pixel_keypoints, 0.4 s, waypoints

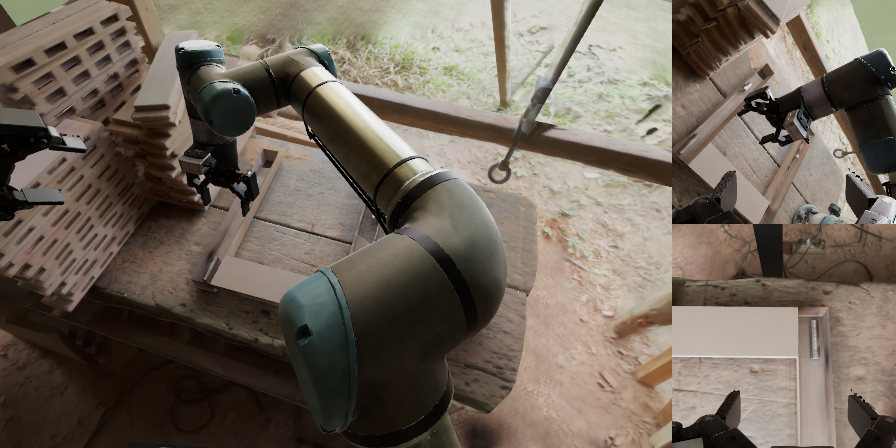R -238 -34 742, -7 77 63, -96 -22 15, 87. L -336 -66 434, 48 -8 87, 64 -64 -41, 88. Camera 761, 0 -57 -82

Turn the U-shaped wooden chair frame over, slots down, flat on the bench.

done
